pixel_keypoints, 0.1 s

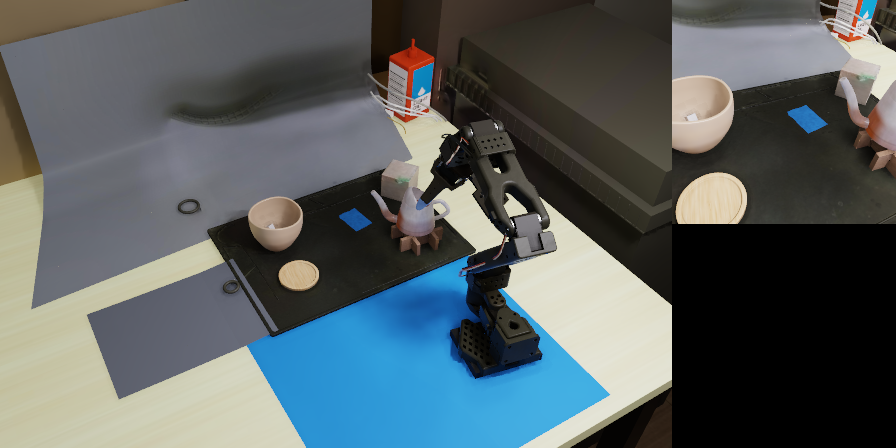R 158 -59 998, -13 33 94, 69 -65 32, 67. Camera 758, 0 -75 -66

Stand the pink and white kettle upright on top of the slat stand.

done
